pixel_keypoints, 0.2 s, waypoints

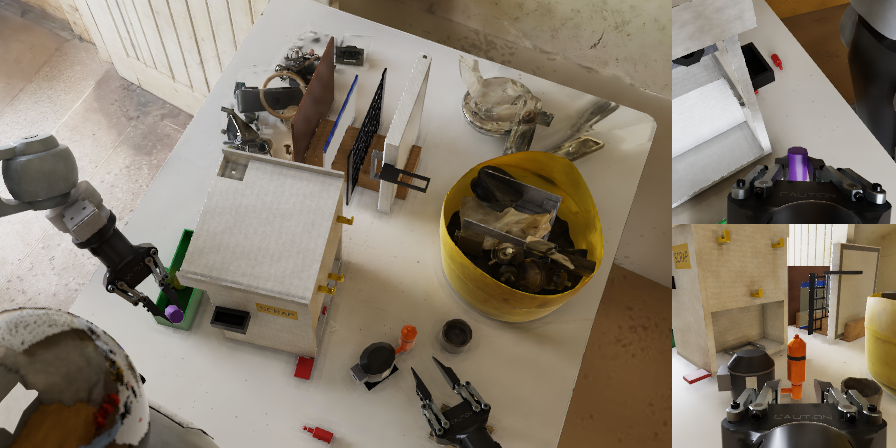R 138 222 1118, -44 -66 61, 89 -40 21, 37. L -250 137 1116, 50 71 49, -71 66 -24, 22. Camera 1156, 0 -46 -89

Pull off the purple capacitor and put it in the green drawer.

R632811500574726500603703500 L285525520334609518342595515
